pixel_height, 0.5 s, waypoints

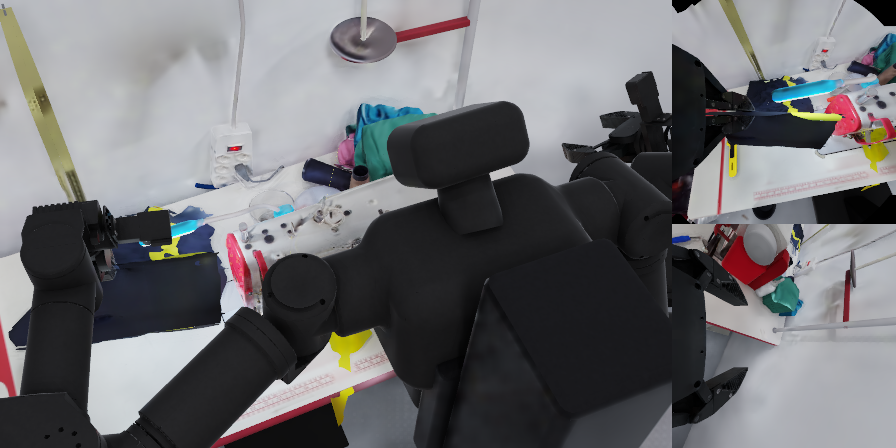R 461 1159 1105, -54 56 63, 76 0 65, 108. L -367 1103 759, -6 93 36, 16 36 -92, 9. Camera 1352, 0 79 61, 100 0 0

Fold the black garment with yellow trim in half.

L106202258492501499491
